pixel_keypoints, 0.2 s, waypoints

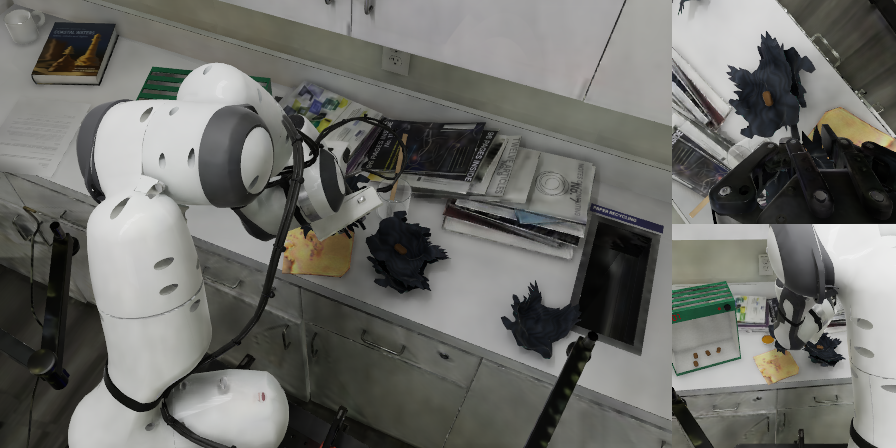R 38 8 1300, 36 49 79, -85 52 7, 30. Camera 1227, 0 -60 -80

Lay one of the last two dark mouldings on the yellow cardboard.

R482481537506515538499522536
